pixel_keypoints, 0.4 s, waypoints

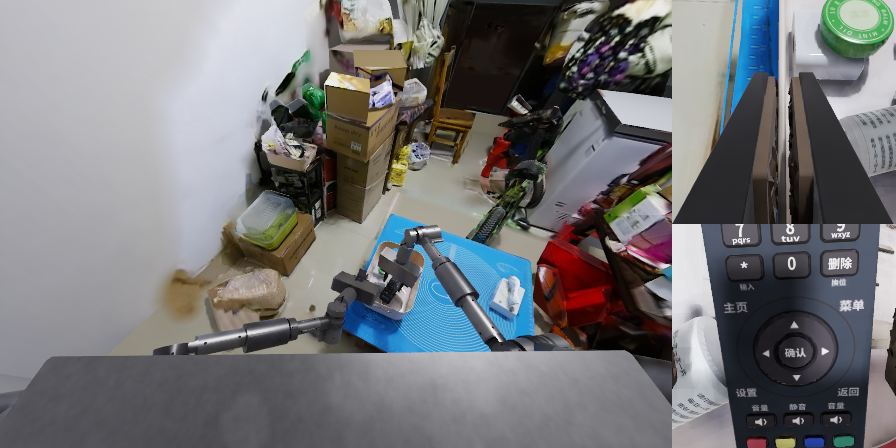R 230 239 923, 0 67 74, 76 48 -44, 60. L 114 208 891, 38 -8 92, 89 28 -35, 2. Base. Camera 912, -1 -66 -75

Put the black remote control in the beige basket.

R566556470550571476570592469 L520595500535583494523576505 B500500500
